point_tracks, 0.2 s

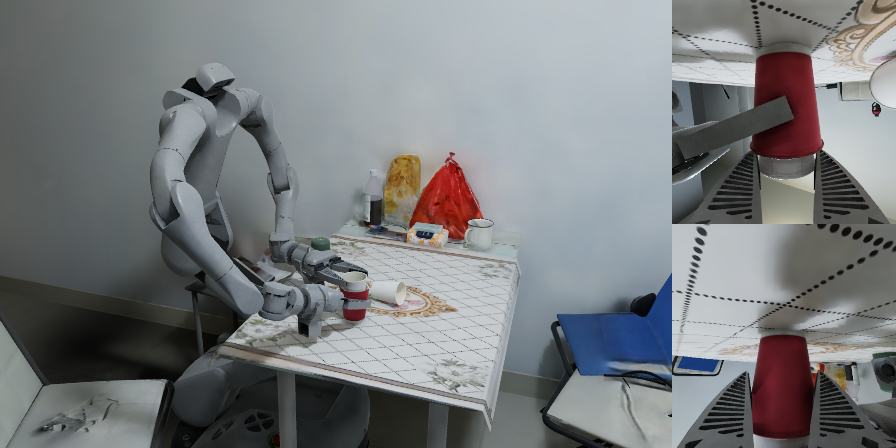R 52 215 1761, 60 7 80, -77 -21 60, 87. L 50 152 1743, 68 21 -70, 73 -25 63, 75. Camera 868, 0 -94 -34
0: (328.5, 300.3, 1.666)
1: (369.2, 304.7, 1.729)
2: (339.7, 293.9, 1.793)
10: (325.2, 266.8, 1.827)
11: (365.4, 272.7, 1.773)
12: (341.4, 283.1, 1.713)

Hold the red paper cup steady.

0: (328.0, 300.7, 1.666)
1: (368.2, 305.0, 1.731)
2: (339.5, 294.5, 1.793)
10: (325.8, 268.3, 1.829)
11: (365.4, 274.7, 1.774)
12: (342.5, 284.6, 1.716)
